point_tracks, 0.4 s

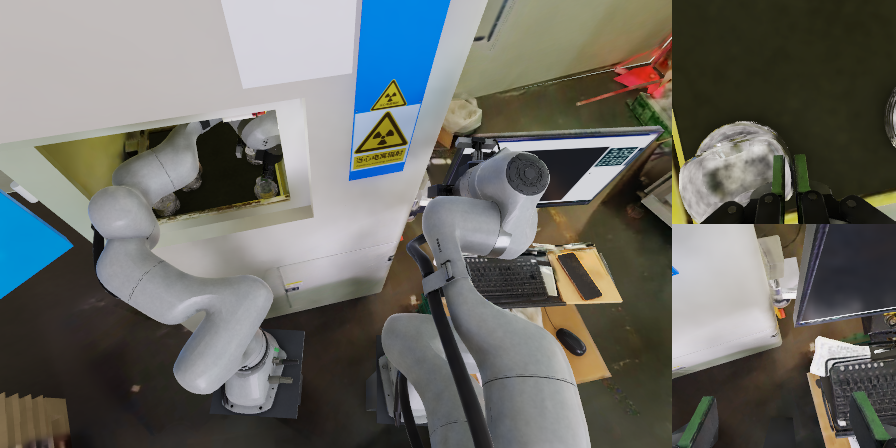R 293 -71 889, -1 2 100, 100 3 1, 86. L -245 -165 1222, -35 49 80, -8 -87 49, 6. Camera 1365, 2 -48 -88
0: (472.0, 190.4, 0.769)
1: (432.0, 195.1, 0.888)
2: (474.0, 196.5, 0.889)
10: (271.8, 153.6, 1.126)
11: (264.7, 173.2, 1.228)
12: (264.6, 179.1, 1.215)

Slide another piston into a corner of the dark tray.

10: (270.8, 151.8, 1.122)
11: (262.3, 172.5, 1.220)
12: (262.3, 177.1, 1.210)
